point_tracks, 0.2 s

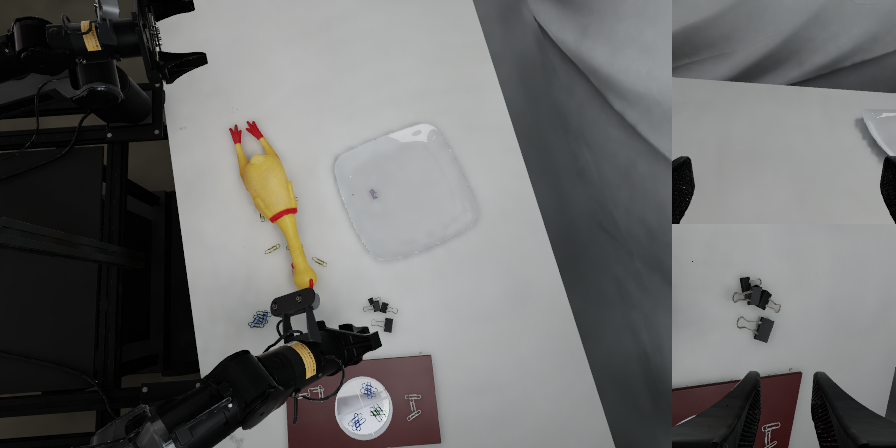R 29 173 599, 58 -2 81, 77 -33 -56, 27. L -233 -312 633, 95 -22 23, 27 94 -23, 100. Camera 757, 0 -19 -98
0: (304.4, 360.3, 0.502)
1: (343.0, 339.1, 0.612)
2: (367.5, 333.9, 0.586)
10: (112.4, 39.3, 0.606)
11: (199.2, 62.3, 0.619)
12: (185.7, 1.7, 0.647)

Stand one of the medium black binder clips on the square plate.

0: (318.4, 343.4, 0.522)
1: (355.3, 333.2, 0.630)
2: (374.0, 316.5, 0.611)
